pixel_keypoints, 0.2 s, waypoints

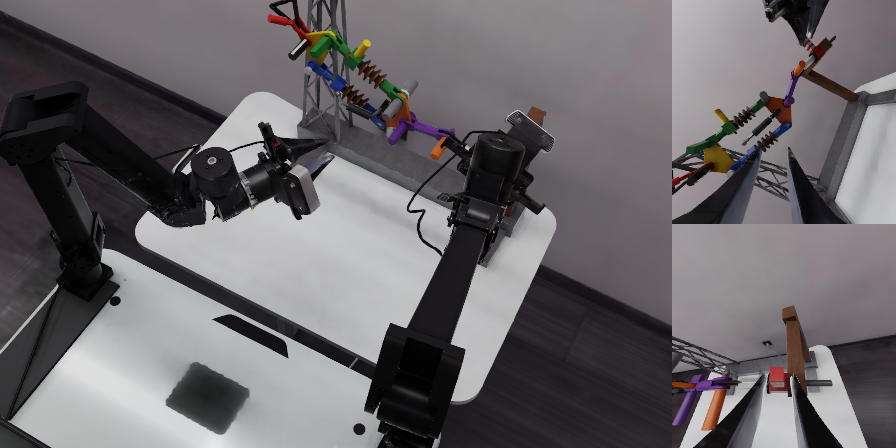R 250 -98 1178, 32 -40 86, 80 60 -1, 27. L -20 -115 1221, 87 -44 22, 27 80 54, 29. Camera 1233, 0 -57 -82

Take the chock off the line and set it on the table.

R652444507650386506677417506 L421441500492413501483370499
